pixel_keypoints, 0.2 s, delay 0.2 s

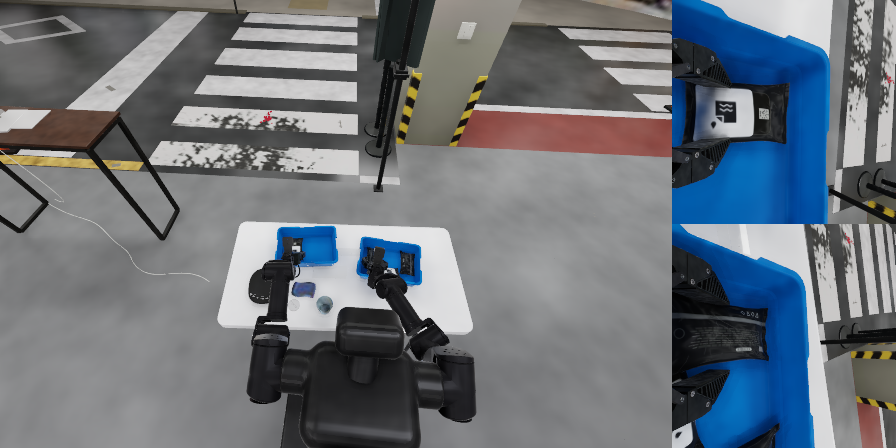R 206 195 1462, 8 -17 98, 98 20 -4, 78. L -222 160 1469, -6 -4 100, 100 -3 6, 58. Camera 1285, 3 -62 -79

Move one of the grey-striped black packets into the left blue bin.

R539565500534553499541555501 L457551501468545501450545501
